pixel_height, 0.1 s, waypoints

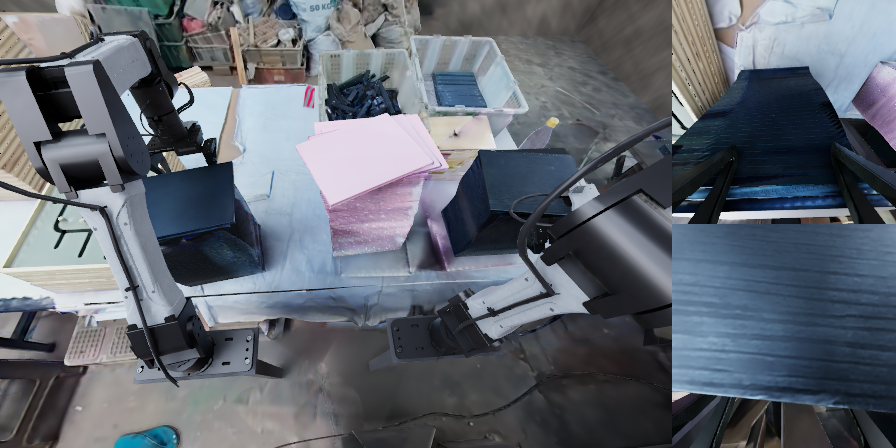R 456 499 274, -1 88 48, 100 -1 6, 98. L -315 493 418, 11 96 -26, 98 -6 20, 98. Camera 765, 2 86 51, 100 -3 0

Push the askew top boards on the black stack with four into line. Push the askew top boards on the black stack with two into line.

R545215281510499502500 L192173280498499500495
